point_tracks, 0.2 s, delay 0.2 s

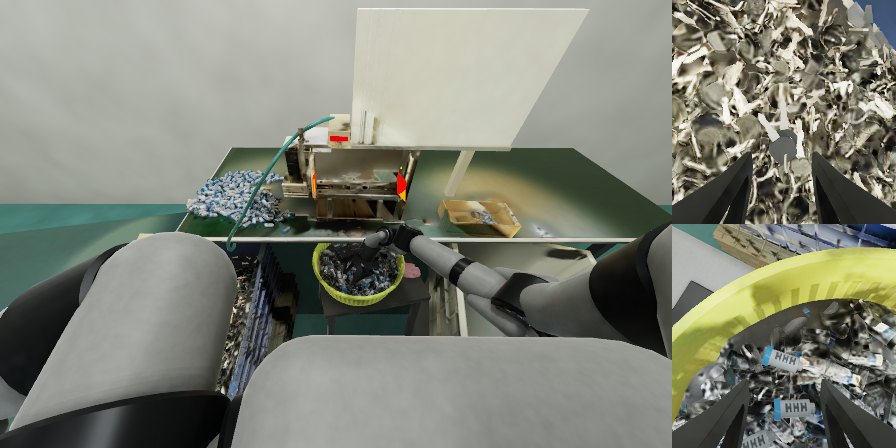R 44 168 730, -48 80 37, -48 -59 65, 46. L -463 317 661, 34 38 86, 70 51 -50, 38. Base. Camera 588, 0 -69 -72
0: (369.7, 248.1, 0.686)
1: (355.2, 284.5, 0.709)
2: (344.5, 269.2, 0.752)
10: (129.8, 334.9, 0.558)
11: (179.6, 341.3, 0.646)
12: (172.7, 326.2, 0.676)
base: (0.000, 0.000, 0.000)

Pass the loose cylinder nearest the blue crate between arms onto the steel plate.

0: (365.0, 255.9, 0.695)
1: (351.1, 291.8, 0.716)
2: (340.5, 276.5, 0.759)
10: (127.8, 336.3, 0.548)
11: (179.2, 343.5, 0.634)
12: (172.0, 327.0, 0.666)
